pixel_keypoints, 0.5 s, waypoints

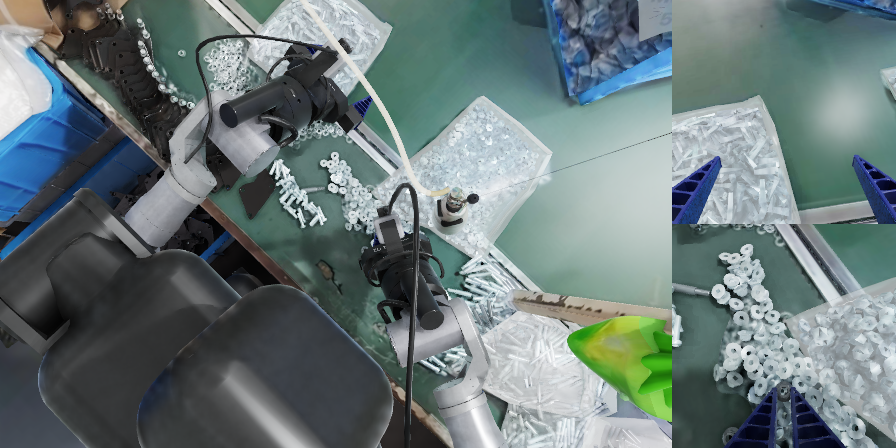R 86 5 1141, -22 -58 79, 94 -34 2, 12. L 27 -259 1080, 64 -47 61, 62 78 -5, 103. Camera 1171, -1 -7 -100

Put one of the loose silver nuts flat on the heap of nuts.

R566566504534512504558499504
